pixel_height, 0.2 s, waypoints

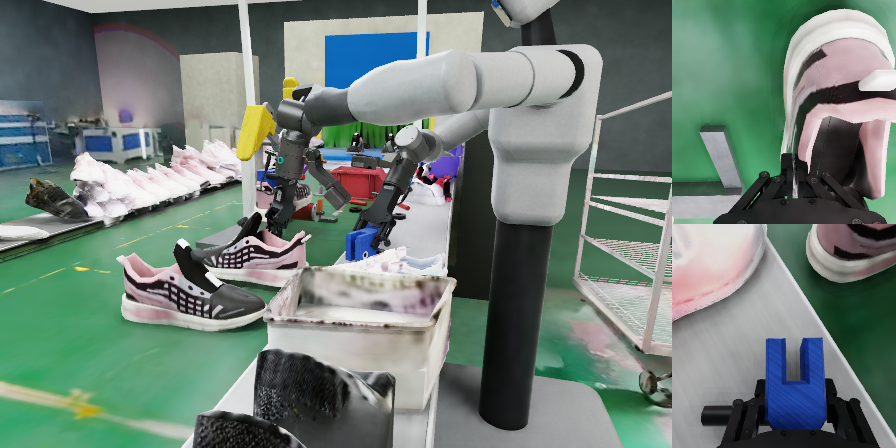R 69 278 935, -44 77 -45, -71 0 71, 44. L -127 264 912, -23 97 11, -39 1 -92, 3. Camera 328, 0 25 97, 100 -1 0

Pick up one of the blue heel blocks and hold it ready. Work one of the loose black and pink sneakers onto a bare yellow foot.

R363227077486508496456 L278225089500490501497
